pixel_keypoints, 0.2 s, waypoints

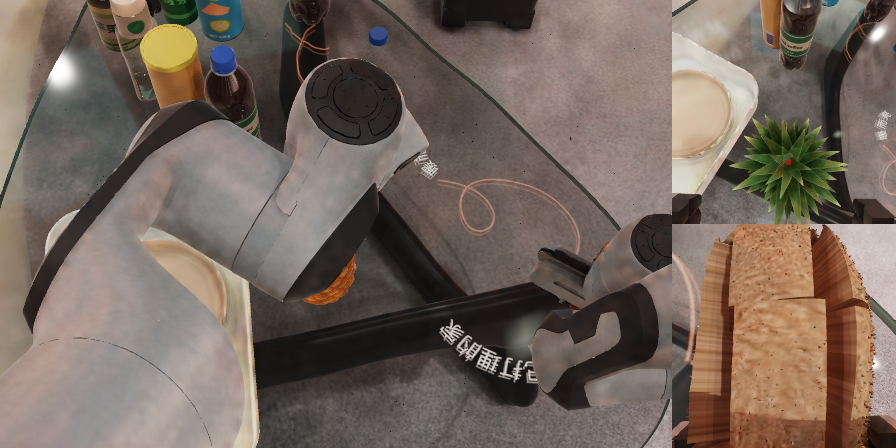R 338 117 1039, 7 35 94, 85 47 -24, 77. L -17 -22 834, -10 23 97, 82 -53 21, 76. Camera 1001, 0 -46 -89

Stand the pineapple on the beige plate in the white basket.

R787600499726609500799668499 L507402517529424516448490511
